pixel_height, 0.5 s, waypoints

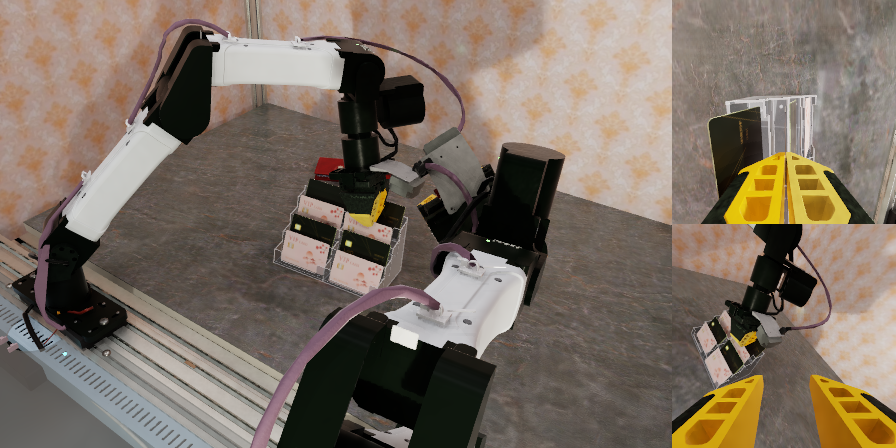R 145 375 614, -16 21 97, 84 -48 24, 40. L 53 516 764, 12 95 -29, -51 -20 -84, 0. Camera 617, 0 57 82, 100 0 0

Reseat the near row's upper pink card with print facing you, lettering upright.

R452193242500500500499 L369218103500499500499
